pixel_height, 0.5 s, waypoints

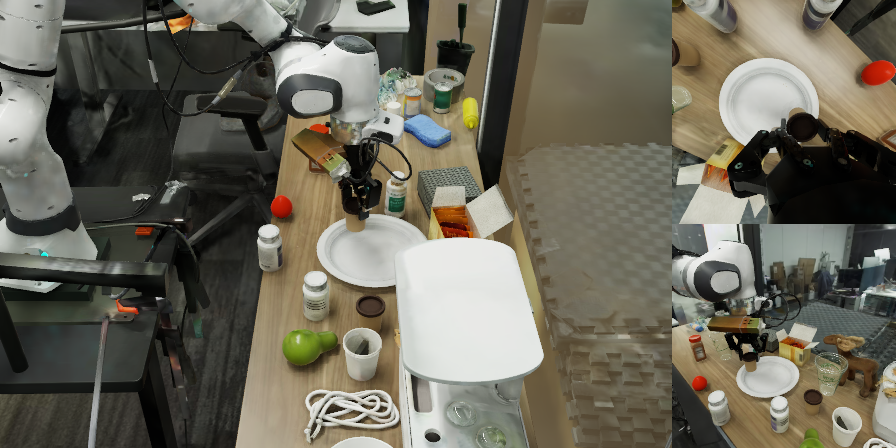R 39 892 1197, 2 100 0, -55 1 84, 50. Camera 973, 0 61 79, 100 0 0

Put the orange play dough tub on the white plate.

R364207081500500502486
